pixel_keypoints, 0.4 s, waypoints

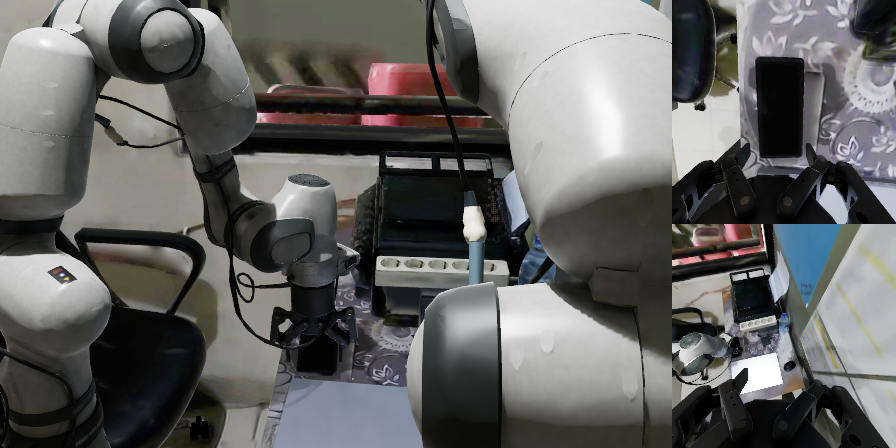R 242 -140 876, 17 60 78, 94 14 -31, 89. L -38 244 1310, 1 89 45, 100 0 -3, 89. Camera 828, 0 -89 -45

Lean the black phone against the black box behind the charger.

R705206500655320500747333500 L480623507509707508453705507
